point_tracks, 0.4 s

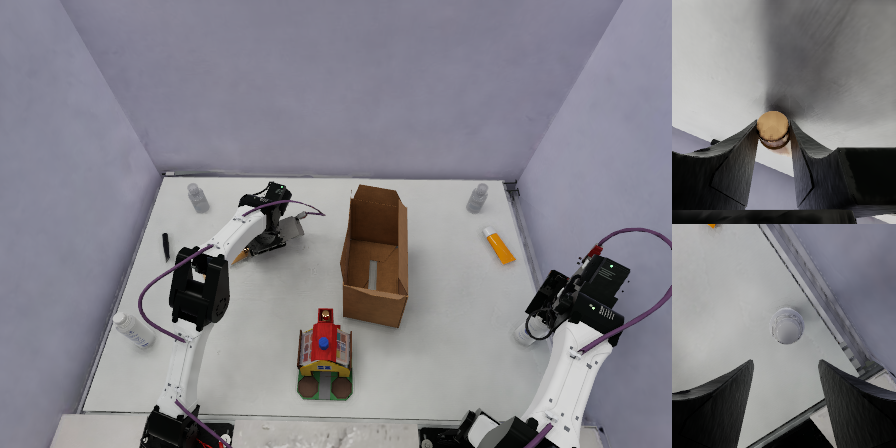R 451 195 824, 35 9 93, 80 49 -35, 60. L -242 71 1115, -23 35 91, 40 88 -24, 29. Camera 980, -1 -56 -83
0: (561.6, 326.0, 0.712)
1: (532.7, 306.3, 0.838)
2: (570.4, 328.2, 0.810)
10: (252.2, 235.2, 1.006)
11: (253.8, 256.8, 1.109)
12: (247.8, 241.3, 1.121)

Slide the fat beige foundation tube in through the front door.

0: (561.5, 325.9, 0.714)
1: (532.6, 306.5, 0.839)
2: (570.2, 328.5, 0.812)
10: (252.3, 230.5, 0.974)
11: (252.4, 248.5, 1.081)
12: (249.9, 241.9, 1.086)
